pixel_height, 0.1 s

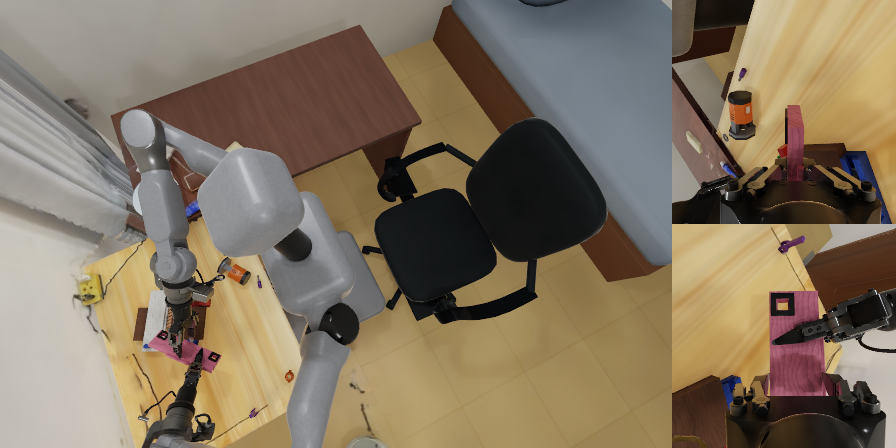R -450 1043 -55, -12 67 -73, -16 -74 -66, 59. L -412 1068 -68, -8 67 74, -37 67 -65, 13. Camera 1188, 0 95 31, 100 0 0

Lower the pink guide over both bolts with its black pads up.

R186348143500500499459 L201352119500500500513
